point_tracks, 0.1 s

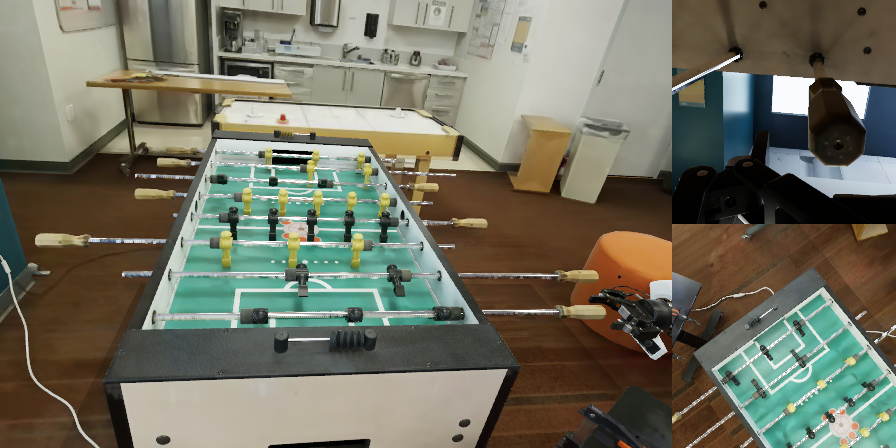R 657 218 1013, -99 -6 -9, 5 53 -85, 88. Camera 679, 10 -88 -47
0: (645.0, 313.8, 1.024)
1: (588.1, 297.0, 1.058)
2: (614.1, 328.0, 0.967)

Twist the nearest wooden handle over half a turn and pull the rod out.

0: (649.9, 314.4, 1.023)
1: (592.3, 296.4, 1.064)
2: (616.4, 326.5, 0.972)
